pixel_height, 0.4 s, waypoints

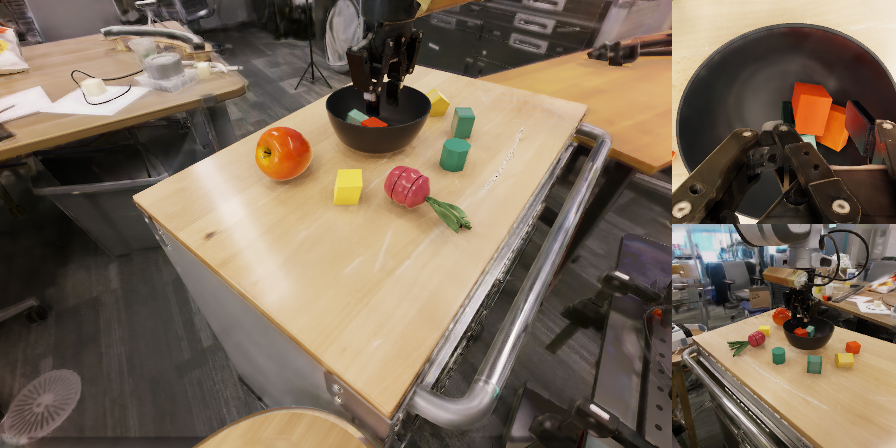R 66 223 489, 0 100 -3, -71 -2 -70, 42. Camera 299, -2 70 71, 100 3 0

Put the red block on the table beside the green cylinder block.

R381105074498499501500
